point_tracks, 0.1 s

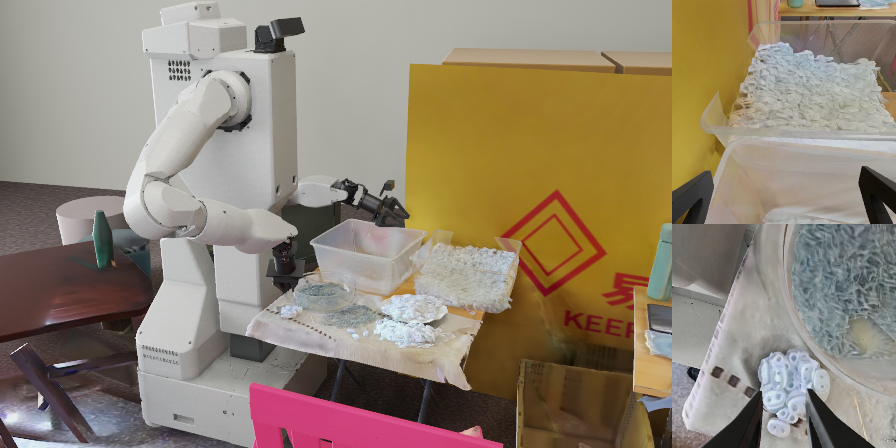R -140 189 1896, 3 73 68, 100 3 -8, 26. L 221 -13 2141, 88 45 -16, -33 33 -88, 89. Camera 902, 0 -94 -34
0: (284.9, 260.2, 1.814)
1: (280.3, 288.3, 1.898)
2: (296.0, 289.0, 1.894)
10: (370.7, 203.8, 2.160)
11: (399.1, 225.5, 2.093)
12: (406.9, 214.6, 2.189)

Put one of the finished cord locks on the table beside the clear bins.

0: (281.2, 264.3, 1.823)
1: (277.5, 292.5, 1.906)
2: (292.8, 293.0, 1.902)
